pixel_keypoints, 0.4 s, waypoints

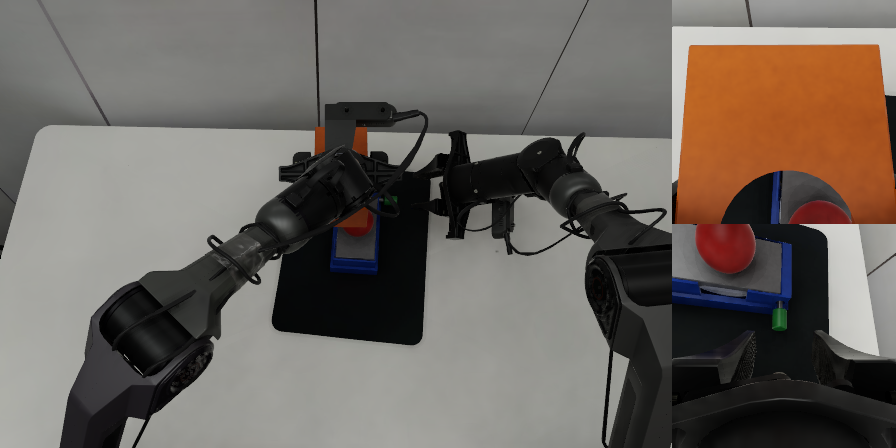R 137 -52 982, -63 9 77, 6 -98 16, 43. L 7 -80 895, 1 -15 99, 100 0 -1, 77. Camera 952, 0 -44 -90

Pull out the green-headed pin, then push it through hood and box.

R648437506588486505589424507 L506426497533417498477416497
